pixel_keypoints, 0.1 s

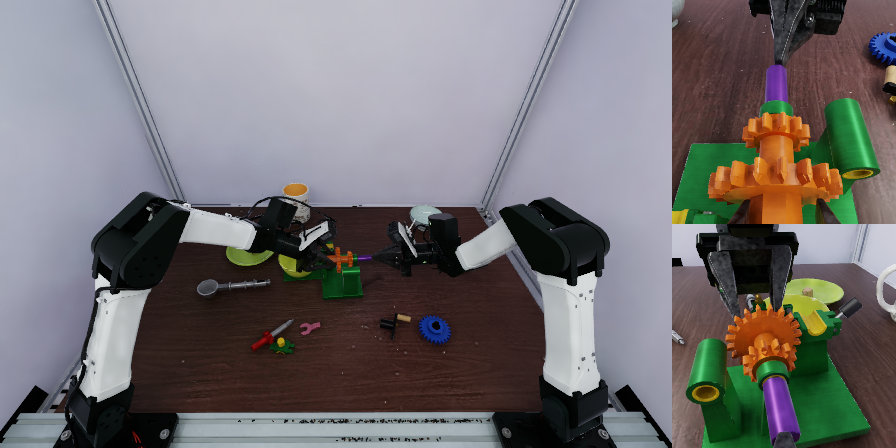R 110 89 793, -97 8 22, 12 -63 77, 0. L -13 97 787, 86 35 37, 7 63 -77, 33. Camera 665, 1 -77 -63

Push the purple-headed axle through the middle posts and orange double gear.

R582548505536555504536547505 L455531499495562505494543497
